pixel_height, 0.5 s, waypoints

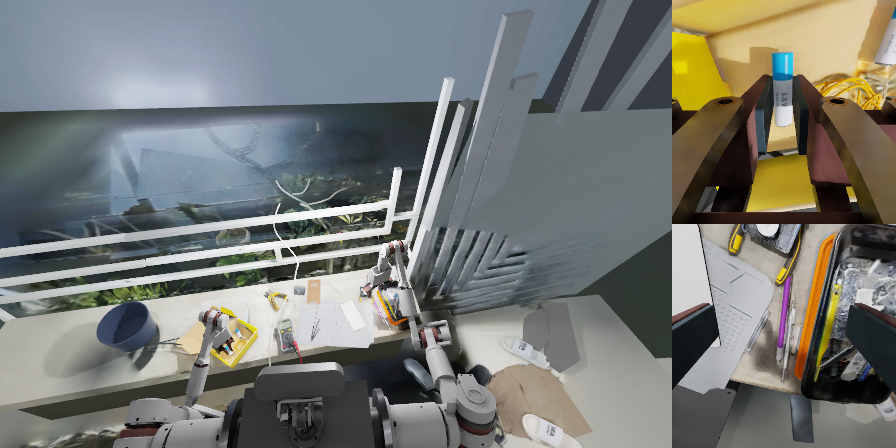R 192 1202 719, -1 100 0, 90 1 44, 78. L -460 1287 491, 0 100 0, 70 0 72, 13. Camera 1315, 0 72 69, 100 0 0

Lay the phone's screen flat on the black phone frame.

R367307078500499499501 L228349034500500500513
